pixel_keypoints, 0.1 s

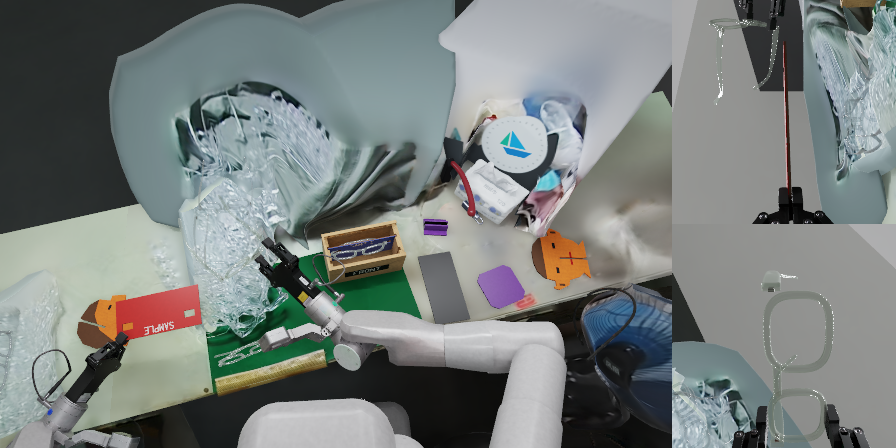R -140 57 939, -72 -69 12, 45 -59 -67, 46. L -423 227 937, 54 -80 27, 6 35 93, 3. Camera 1133, -1 -44 -90

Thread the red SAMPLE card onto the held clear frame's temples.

R473606500428547484432539516 L250744508292665505289664511
